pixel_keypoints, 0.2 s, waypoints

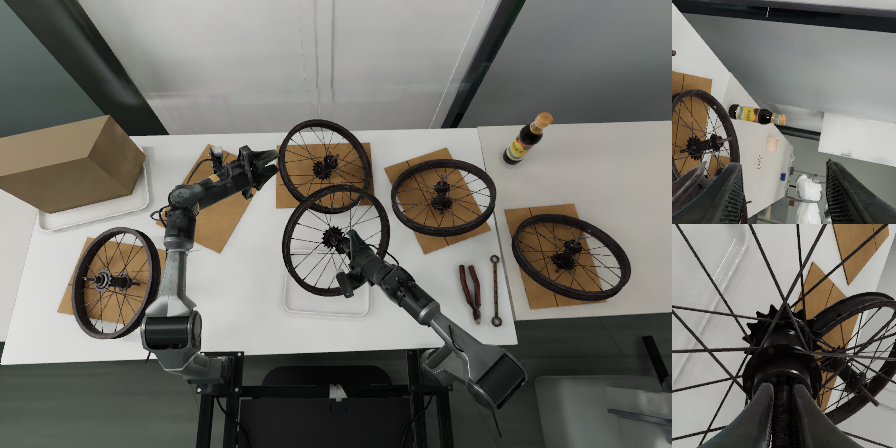R 34 66 1017, -44 -29 85, -35 -82 -46, 9. L -151 -146 914, 77 -46 44, 16 -53 -83, 44. Camera 1193, 1 -35 -94

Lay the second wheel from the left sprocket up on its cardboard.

R537559475513531470510522472 L391437500438396499438419493
